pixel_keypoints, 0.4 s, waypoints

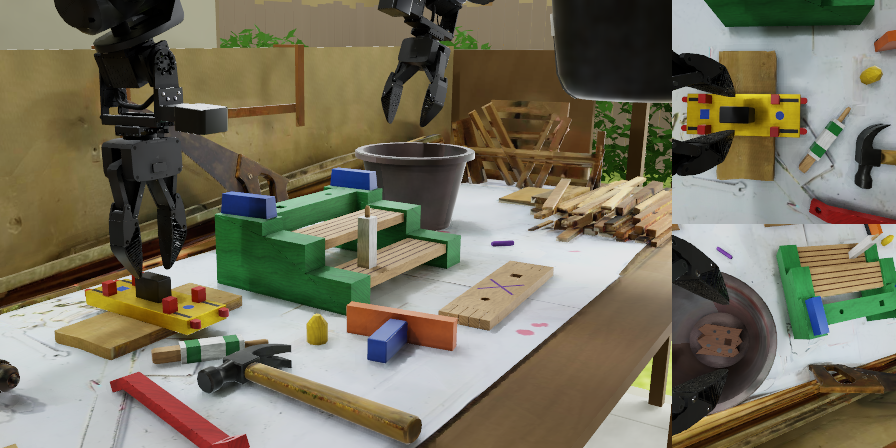R 131 -187 1427, -26 97 0, -65 -18 74, 81. L -233 53 956, 3 97 22, -57 20 -79, 44. Camera 351, 0 -97 -23

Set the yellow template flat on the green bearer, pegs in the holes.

R585262500589356498549350501 L310457506297606503338585506
